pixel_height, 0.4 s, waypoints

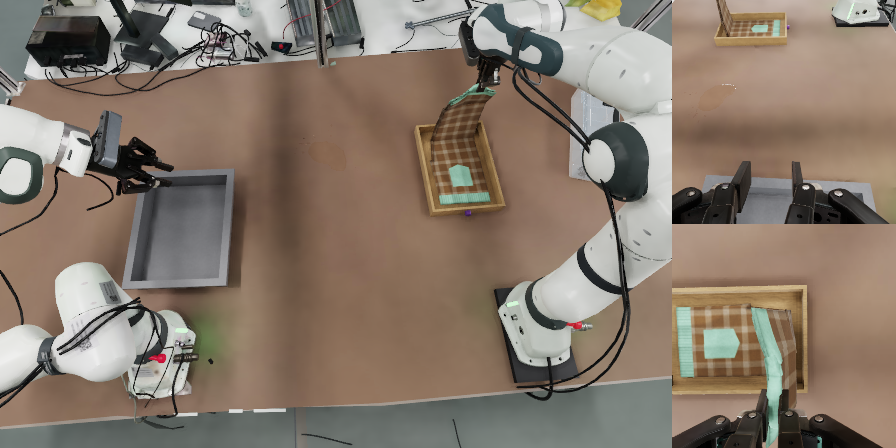R 396 923 805, 0 100 -1, -8 1 100, 12. L -415 846 480, 71 71 6, 8 0 -100, 37. Camera 1201, -1 92 38, 100 1 0

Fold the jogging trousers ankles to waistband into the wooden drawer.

R485104252501500500488 L166175354500500500499
